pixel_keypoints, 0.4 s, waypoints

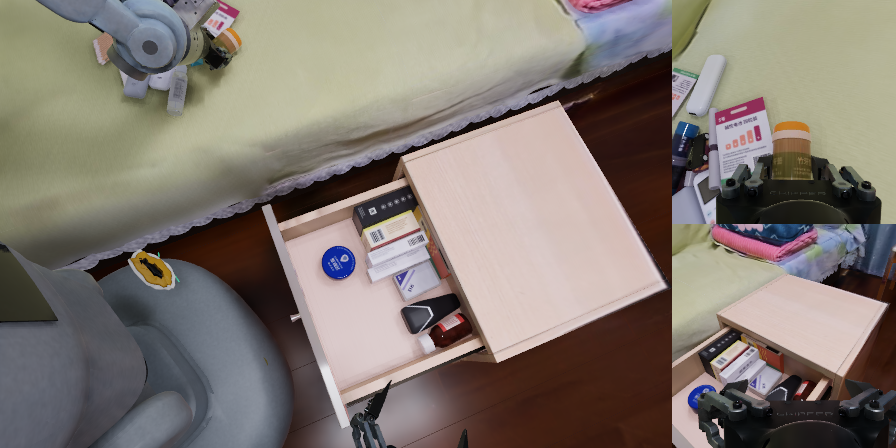R 114 223 533, 42 -50 75, 85 52 -13, 103. L -231 -355 867, 8 -32 94, 68 71 18, 41. Camera 1067, 1 -29 -96

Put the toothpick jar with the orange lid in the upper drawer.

L354217378392244391386229402
